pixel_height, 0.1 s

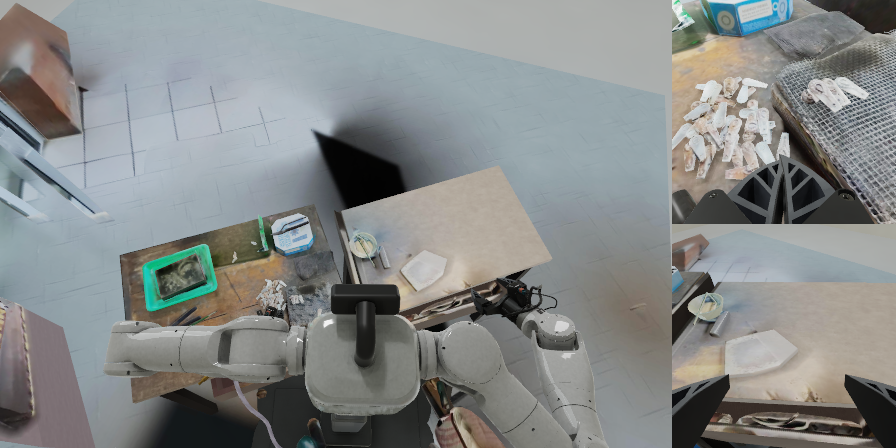R 453 1151 439, -33 57 75, 92 3 39, 89. L -177 1328 424, 22 68 70, 95 0 -30, 2. Camera 1347, 0 87 50, 100 0 0

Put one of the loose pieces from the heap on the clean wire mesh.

L281311018500500500499
